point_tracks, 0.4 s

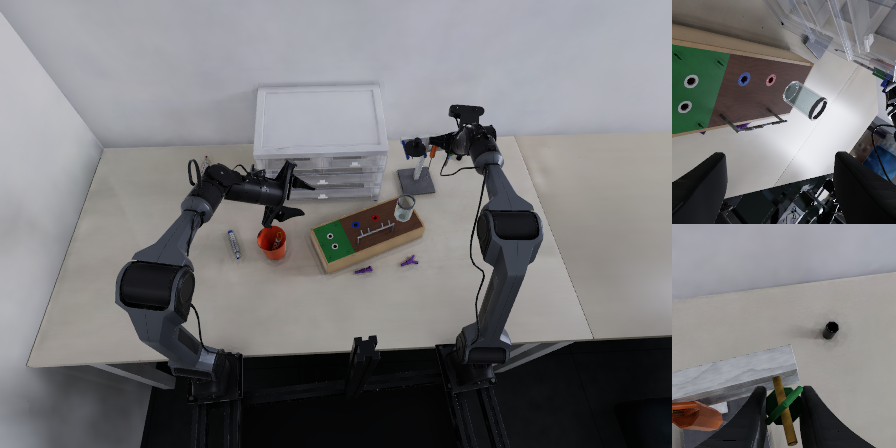R 329 -221 1062, 7 -15 99, 99 11 -5, 18. L -77 -59 906, 75 10 66, 40 -86 -32, 60. Camera 990, 1 -50 -87
0: (466.1, 142.0, 0.944)
1: (447.7, 144.0, 1.063)
2: (461.3, 145.3, 1.061)
10: (258.9, 191.2, 0.828)
11: (309.8, 184.3, 0.894)
12: (297.2, 213.9, 0.919)

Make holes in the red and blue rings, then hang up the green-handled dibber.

0: (466.0, 142.0, 0.945)
1: (448.6, 143.9, 1.064)
2: (460.2, 145.0, 1.063)
10: (258.9, 191.3, 0.828)
11: (309.7, 184.4, 0.894)
12: (297.2, 214.0, 0.919)
